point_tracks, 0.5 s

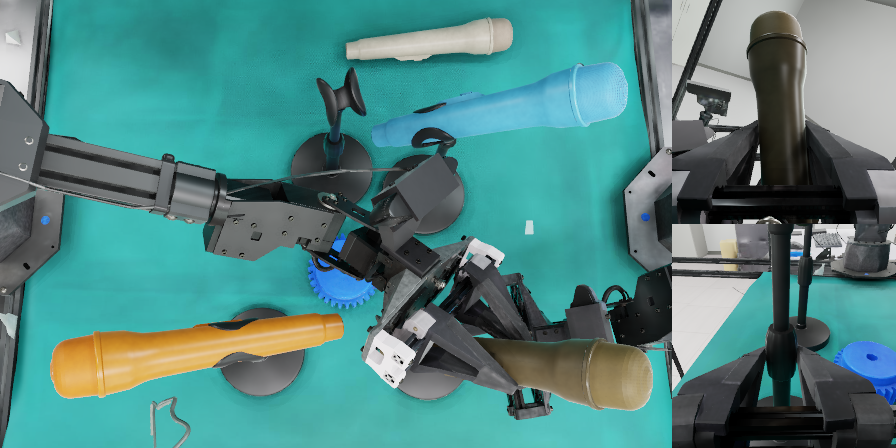R 118 144 657, -99 16 4, -14 -97 20, 23. L 144 112 476, 75 55 -36, -65 49 -58, 33. Camera 798, -1 -20 -98
0: (551.3, 338.2, 0.652)
1: (446.1, 373.9, 0.653)
2: (439.1, 334.8, 0.662)
10: (397.3, 276.6, 0.520)
11: (499.1, 385.4, 0.461)
12: (530.0, 344.1, 0.492)

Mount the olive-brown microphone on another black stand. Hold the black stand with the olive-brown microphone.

0: (551.0, 336.9, 0.652)
1: (443.8, 361.6, 0.656)
2: (440.6, 343.3, 0.660)
10: (386.8, 275.8, 0.522)
11: (496.9, 370.9, 0.474)
12: (508.9, 355.2, 0.485)
